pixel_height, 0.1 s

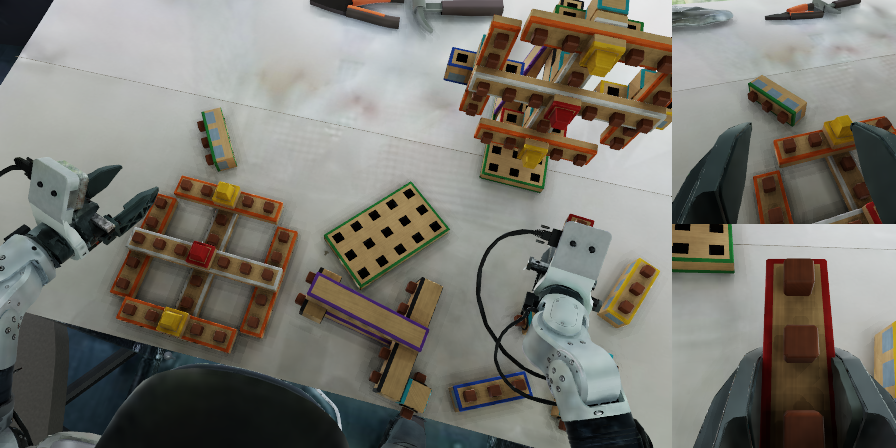R 309 623 211, 45 54 71, 89 -19 -42, 31. L -250 543 278, 51 31 80, 85 -1 -53, 56. Camera 687, 0 92 38, 100 0 0

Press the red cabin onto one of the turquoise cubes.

R584261075505513493469 L133182144500500500499
